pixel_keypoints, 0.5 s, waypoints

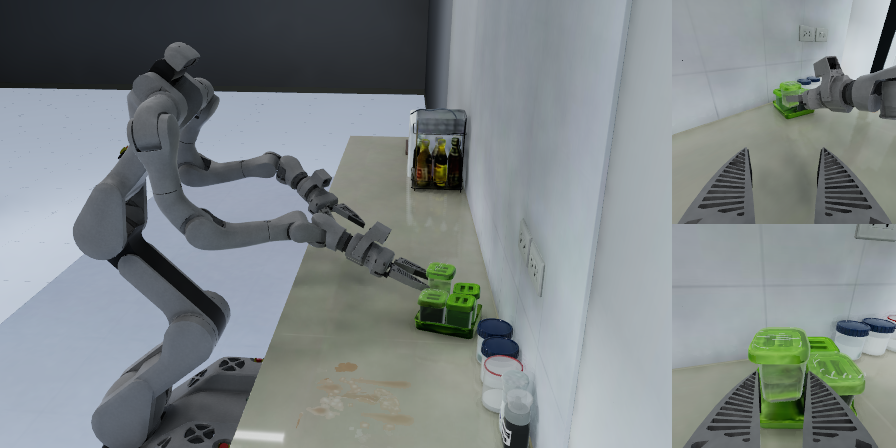R 250 160 1836, 88 43 -19, -35 32 -88, 60. L 44 11 2096, 62 59 -52, -74 24 -63, 91. Camera 873, 0 -94 -34

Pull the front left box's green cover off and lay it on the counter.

R510561500547571523551579543 L507488472510530467542518464
